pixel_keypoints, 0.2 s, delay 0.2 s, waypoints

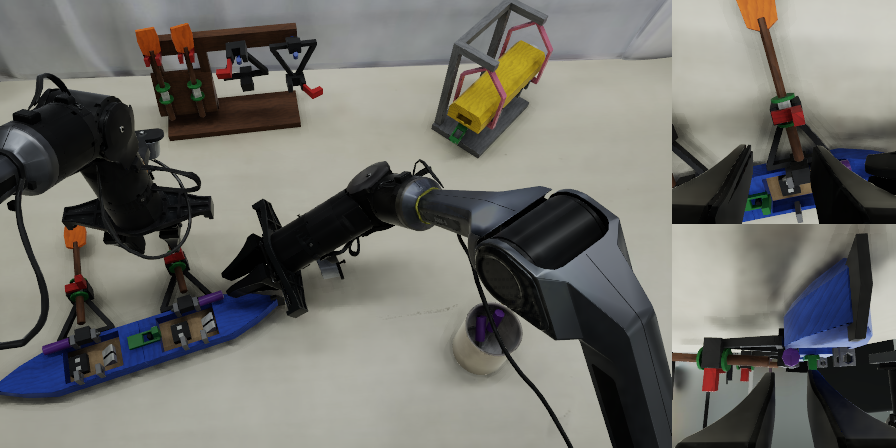R -129 75 712, -83 49 27, 33 81 -49, 20. L -225 22 685, 0 52 86, 100 -7 5, 39. Camera 713, 2 -52 -85

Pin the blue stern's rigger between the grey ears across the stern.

R476519500398568498404603501 L302437552355518541306534534
